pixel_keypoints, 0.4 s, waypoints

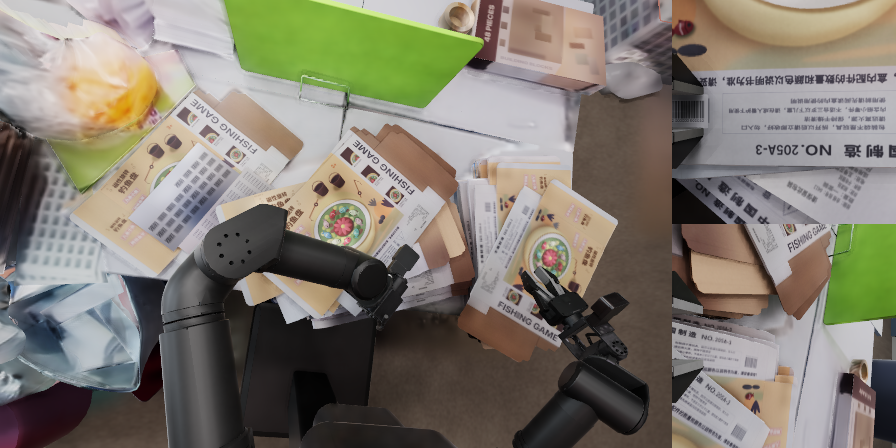R 503 130 806, -31 -71 63, 95 -21 23, 35. L 68 171 843, -16 12 98, 75 66 4, 25. Camera 939, 17 -12 -98

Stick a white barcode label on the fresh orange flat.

R733639500686580499706571501 L538601497534607498517584497
